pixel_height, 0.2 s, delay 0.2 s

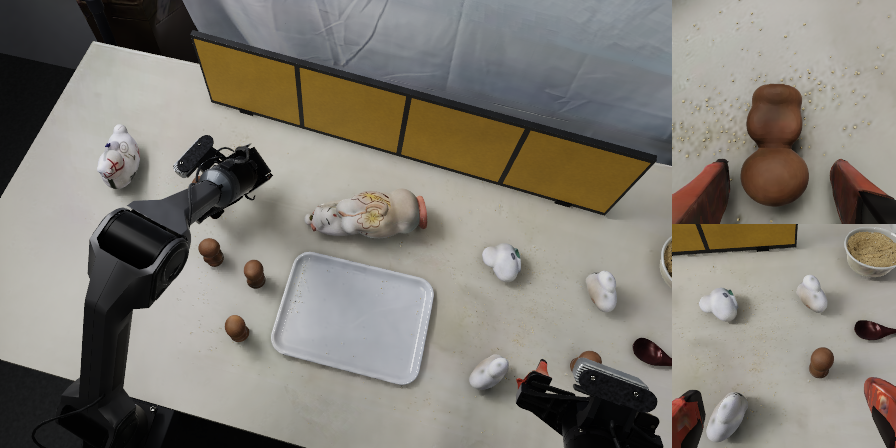R 318 757 132, 29 66 69, 93 -2 -37, 99. L -224 957 523, -39 88 28, 58 0 81, 57. Camera 985, 0 90 43, 100 0 0

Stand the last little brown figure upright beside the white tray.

R582384228500500500501 L216196020498499501487
